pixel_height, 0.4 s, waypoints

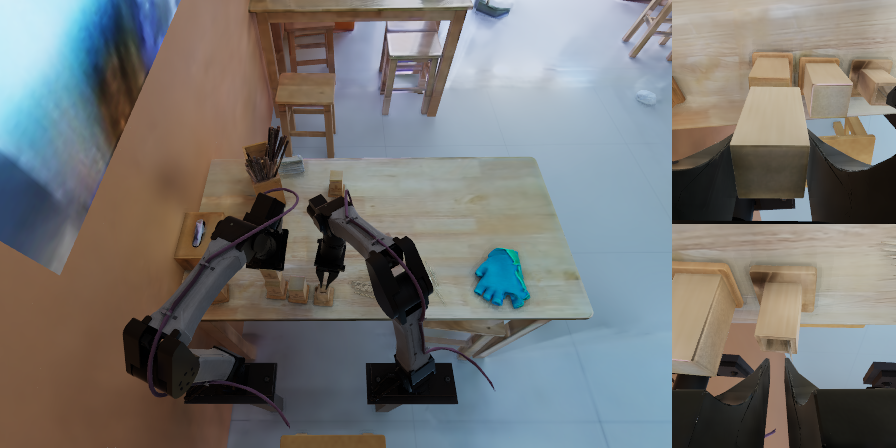R -41 907 362, -16 96 -22, 98 12 -17, 11. L -175 823 376, 4 94 35, 100 0 -10, 43. Camera 990, -1 86 52, 100 1 0

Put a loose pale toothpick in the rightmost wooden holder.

R326279106500500500509 L271265168500500500483
